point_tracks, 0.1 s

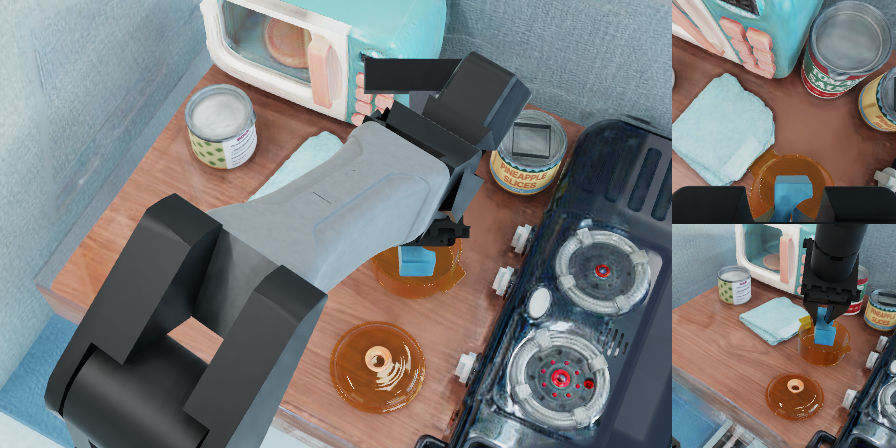R 65 10 874, -2 -2 100, 100 0 2, 13. Camera 858, 0 -44 -90
0: (422.0, 240.3, 0.754)
1: (389.5, 235.2, 0.874)
2: (425.5, 235.3, 0.875)

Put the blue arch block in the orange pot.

0: (421.1, 236.7, 0.753)
1: (397.1, 228.8, 0.872)
2: (419.2, 228.7, 0.873)
